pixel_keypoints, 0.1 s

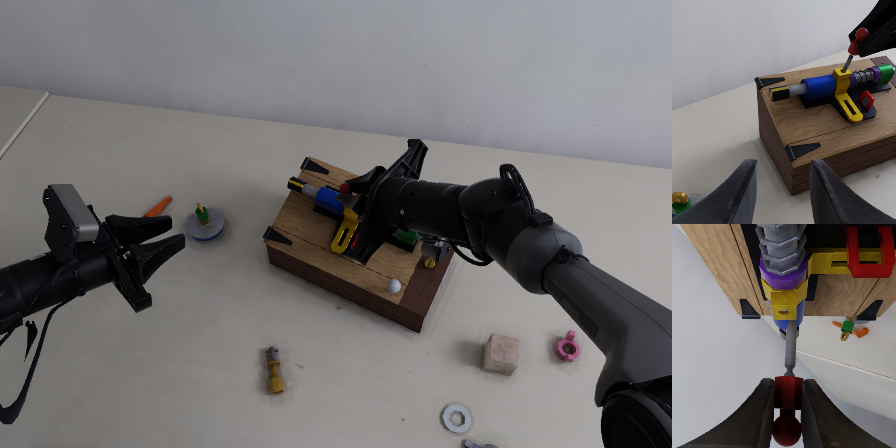R 21 -38 667, -60 -15 79, -49 85 -21, 14. L -209 13 643, 76 -34 55, 62 63 -46, 29. Camera 697, 0 -60 -80

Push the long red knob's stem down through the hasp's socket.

R582470496520444497514464502 L232572500341532502325498499
